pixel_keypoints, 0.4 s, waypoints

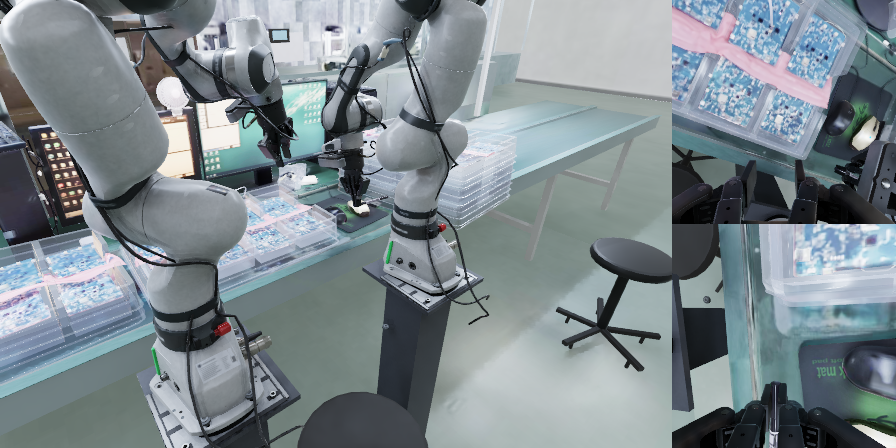R 69 -69 1255, 13 95 28, -57 -16 81, 10. L -142 -176 1041, 14 71 69, 41 -68 61, 39. Camera 647, 1 -88 -48

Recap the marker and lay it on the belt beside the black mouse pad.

R525442517530494528525493520 L437344500454393502442413498
